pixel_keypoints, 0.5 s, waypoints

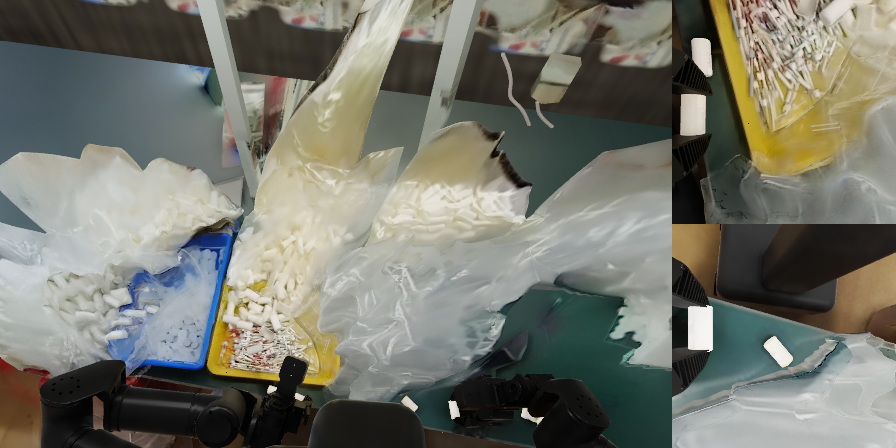R 276 417 1104, -41 47 78, -6 -87 49, 33. L -90 402 1132, 15 11 98, 93 31 -17, 32. Camera 1252, 0 -49 -87

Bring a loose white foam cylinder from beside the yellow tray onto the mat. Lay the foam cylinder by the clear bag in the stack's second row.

R710750513671773520671742516 L448779500470764500452754499
